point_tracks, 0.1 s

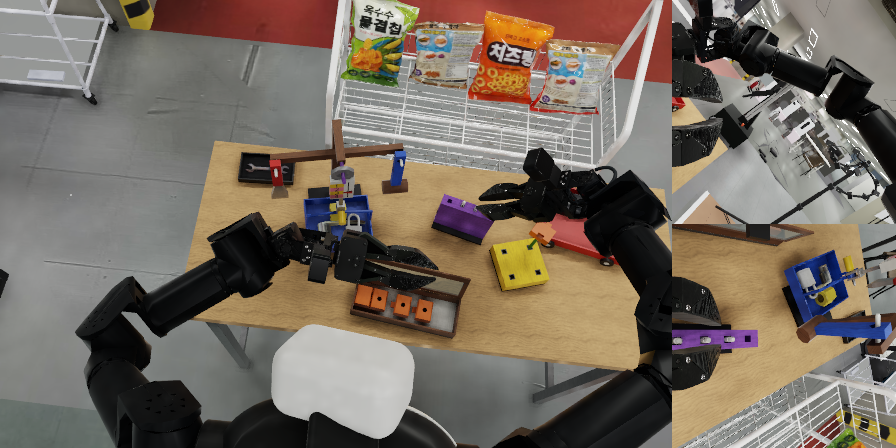R 316 -45 1293, -64 4 77, 39 -84 37, 20. L 165 85 1047, 98 21 -2, -20 95 25, 21. Camera 1328, 2 -39 -92
0: (531.8, 199.3, 1.201)
1: (479.5, 211.2, 1.285)
2: (485.0, 195.7, 1.300)
10: (363.0, 258.2, 1.050)
11: (427.2, 283.4, 1.053)
12: (432.7, 262.0, 1.042)

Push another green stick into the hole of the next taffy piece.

0: (528.9, 195.8, 1.208)
1: (477.2, 209.0, 1.292)
2: (482.6, 193.1, 1.307)
10: (363.0, 258.2, 1.050)
11: (427.1, 283.8, 1.053)
12: (432.8, 261.6, 1.042)
